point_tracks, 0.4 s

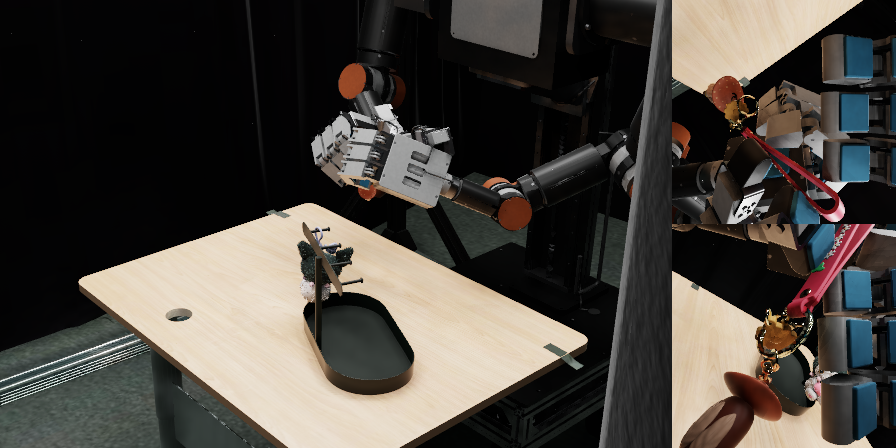R 77 -112 1904, 36 77 -53, 91 -17 37, 0, tips -99 -74 129, -82 -85 115, -51 -88 93, -26 -103 86. L 77 -145 1878, -34 -1 94, -93 17 -34, 13, tips -99 72 131, -87 96 122, -60 108 118, -32 120 109. Camera 917, 0 -91 -42
0: (352.7, 121.9, 1.967)
1: (371.2, 166.8, 1.900)
2: (380.5, 165.3, 1.908)
3: (-0.099, -0.074, 0.129)
4: (-0.082, -0.085, 0.115)
5: (-0.051, -0.088, 0.093)
6: (-0.026, -0.103, 0.086)
10: (401.8, 143.4, 1.766)
11: (368.4, 149.2, 1.873)
12: (384.1, 146.6, 1.884)
13: (-0.099, 0.072, 0.131)
14: (-0.087, 0.096, 0.122)
15: (-0.060, 0.108, 0.118)
16: (-0.032, 0.120, 0.109)

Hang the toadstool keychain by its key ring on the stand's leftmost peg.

0: (352.7, 121.9, 1.967)
1: (371.3, 166.8, 1.900)
2: (380.6, 165.2, 1.907)
3: (-0.100, -0.074, 0.129)
4: (-0.083, -0.086, 0.116)
10: (401.8, 143.4, 1.766)
11: (371.5, 148.6, 1.875)
12: (381.0, 147.1, 1.882)
13: (-0.099, 0.073, 0.130)
14: (-0.085, 0.092, 0.118)
15: (-0.047, 0.085, 0.084)
16: (-0.023, 0.100, 0.073)
